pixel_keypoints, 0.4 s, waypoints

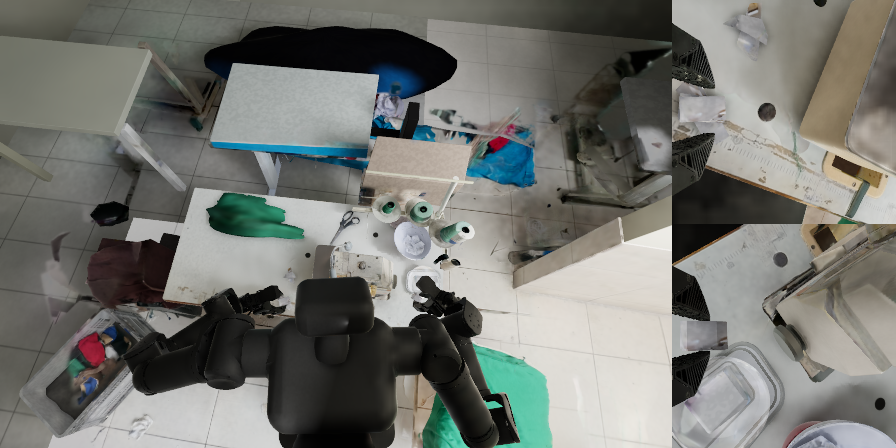R 324 294 1293, -25 11 96, 67 -69 25, 29. L -222 320 1378, 48 14 87, 33 89 -33, 43. Camera 1451, -1 -34 -94

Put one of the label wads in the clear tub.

R594595526578589529586584523 L428617500450627499445601502
